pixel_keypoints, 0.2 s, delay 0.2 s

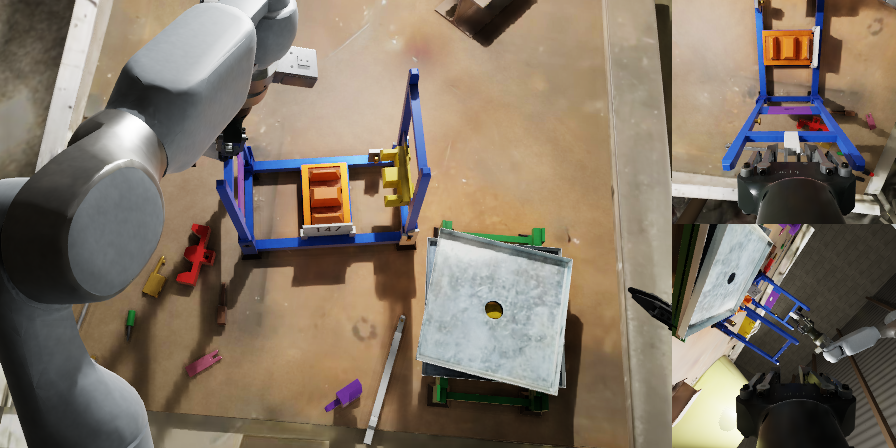R 426 103 901, -85 -51 12, -26 22 -94, 27. L -167 -118 956, -26 33 91, 7 94 -32, 41. Camera 1149, 0 -32 -95

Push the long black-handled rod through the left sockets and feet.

R868675500796601498802615502 L400310471391403473390342475
